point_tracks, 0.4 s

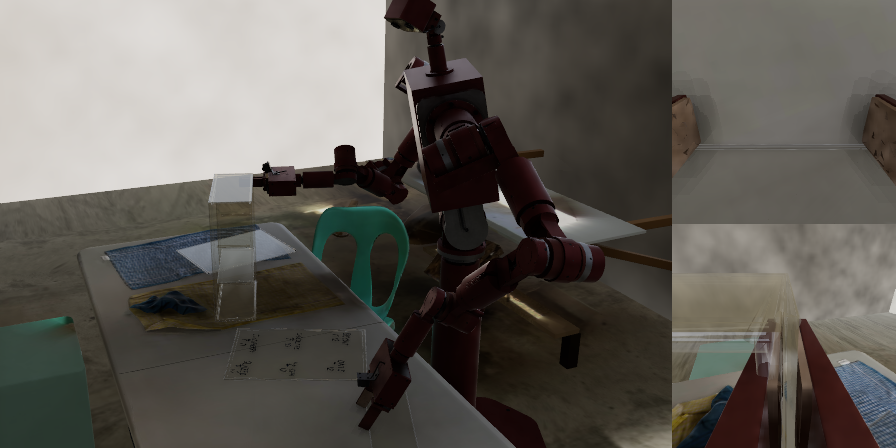R -252 -115 2201, -100 4 -7, -8 -34 94, 3. L 60 388 1662, -47 84 29, -4 -34 94, 73. Base. Head 22 60. Camera 951, 0 -94 -34
0: (287.7, 180.7, 2.210)
1: (243.8, 183.3, 2.191)
2: (244.0, 180.9, 2.212)
10: (393.3, 366.3, 1.628)
11: (363.4, 399.5, 1.706)
12: (366.6, 424.8, 1.618)
base: (0.000, 0.000, 0.000)
head: (0.392, 1.050)

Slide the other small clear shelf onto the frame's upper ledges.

0: (287.7, 180.7, 2.210)
1: (243.7, 183.2, 2.192)
2: (243.9, 181.1, 2.210)
10: (404.3, 365.6, 1.630)
11: (372.2, 400.4, 1.702)
12: (380.7, 425.8, 1.615)
head: (0.391, 1.049)
